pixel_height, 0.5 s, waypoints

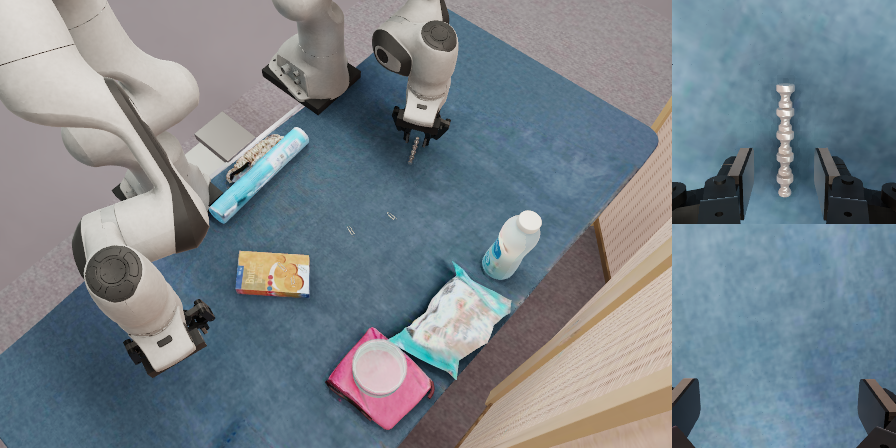R -279 972 263, 0 100 0, -84 0 -54, 85. L 191 1104 796, 0 100 0, -96 0 30, 34. Camera 1163, 0 89 45, 100 0 0

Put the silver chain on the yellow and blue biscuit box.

R182344188501499501501 L417138059500500500501
